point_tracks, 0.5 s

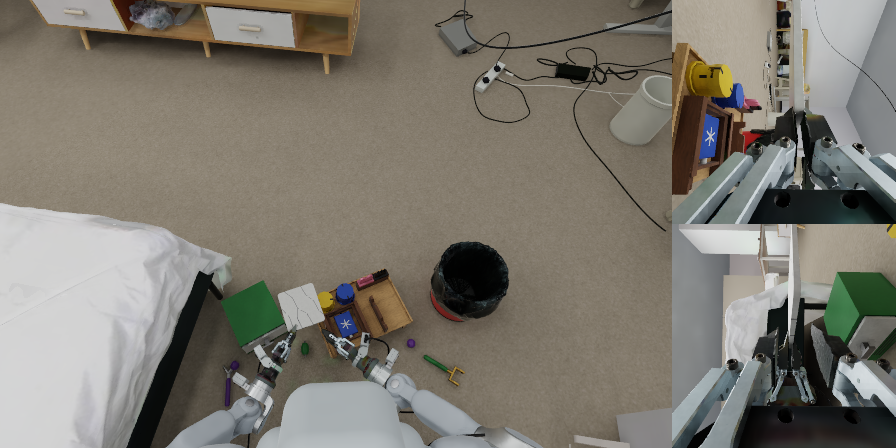R -38 350 1287, -80 -52 31, 1 50 87, 31. L -131 338 1298, 46 -77 44, -1 -50 -86, 7. Camera 1562, -1 -50 -87
0: (354.4, 355.4, 1.250)
1: (324.0, 330.3, 1.265)
2: (324.6, 334.4, 1.309)
10: (276.5, 361.7, 1.245)
11: (295.3, 326.5, 1.286)
12: (296.2, 328.8, 1.309)

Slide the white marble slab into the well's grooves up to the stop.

0: (346.3, 348.9, 1.262)
1: (316.2, 324.1, 1.277)
2: (317.1, 328.4, 1.321)
10: (276.5, 361.7, 1.245)
11: (295.4, 326.8, 1.289)
12: (296.0, 328.5, 1.306)
